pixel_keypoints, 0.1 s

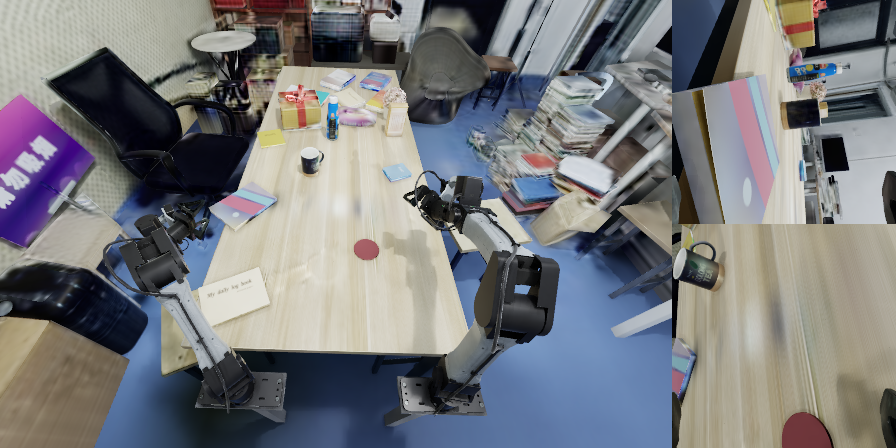R 253 -58 860, -45 -20 87, 69 55 48, 98. L -472 -41 968, 44 -62 65, 20 -64 -74, 98. Camera 802, 3 -64 -77

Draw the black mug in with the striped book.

R610482500568455497590489502 L344526532368478524378510522
